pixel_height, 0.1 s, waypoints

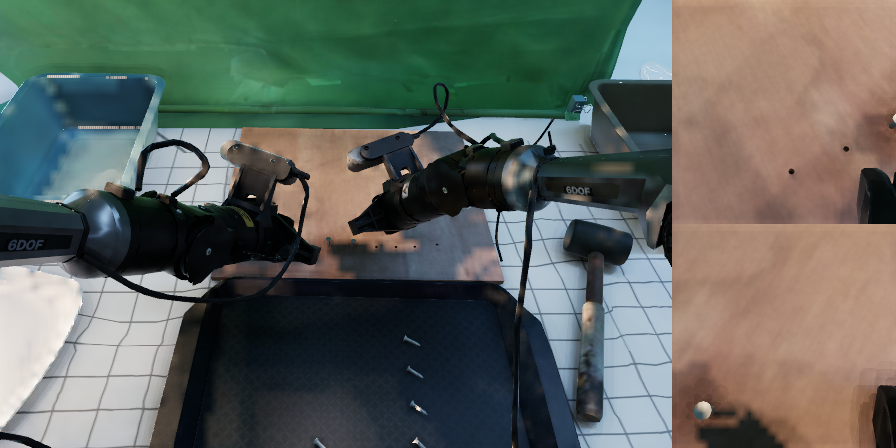R 76 502 473, -28 81 51, 87 -1 49, 0. L -53 453 398, 32 69 65, 90 0 -44, 6. Camera 531, 2 74 67, 100 -3 0

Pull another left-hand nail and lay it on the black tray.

R390215029499500499500 L291251078478483488498
